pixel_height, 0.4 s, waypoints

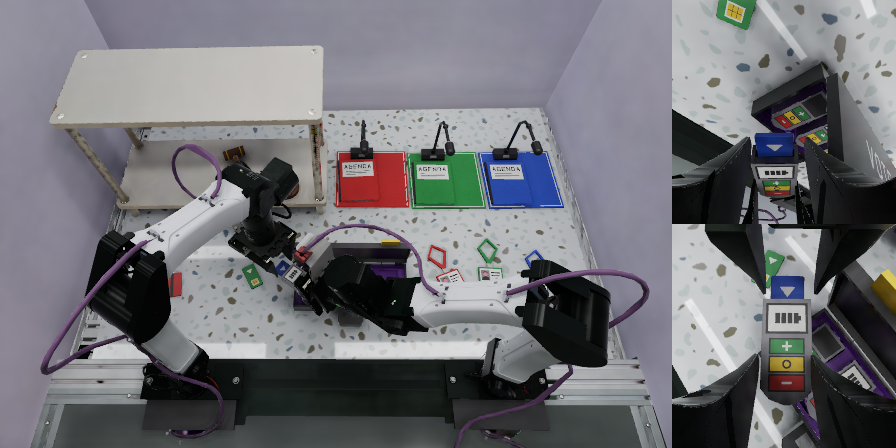R -75 847 346, -72 46 51, 58 2 81, 40. L -135 854 394, -2 100 -1, 59 2 81, 46. Camera 964, -2 87 50, 100 2 0

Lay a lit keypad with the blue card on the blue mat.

R308284117499500500460 L262254121502511503501
